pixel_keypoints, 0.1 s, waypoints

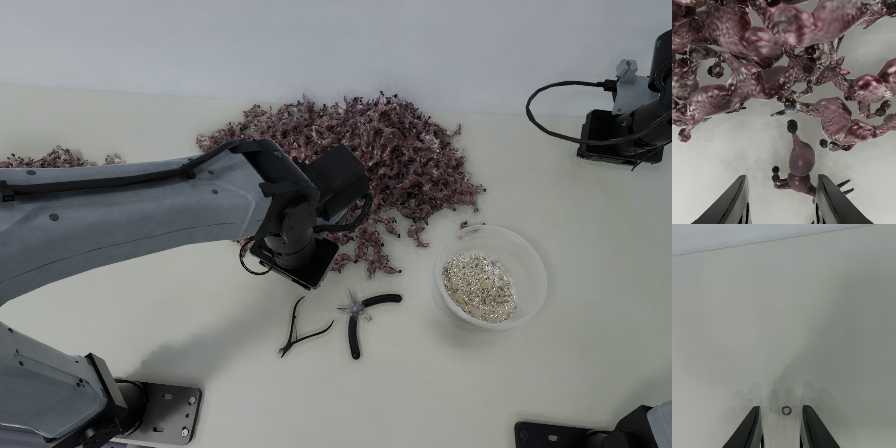R 423 -122 605, 10 5 99, 98 17 -11, 20. L -53 70 549, 2 43 90, 87 43 -22, 34. Camera 548, -5 -40 -91

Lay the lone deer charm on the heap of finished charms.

R801364518739396514762400514 L460525516485578517458556515
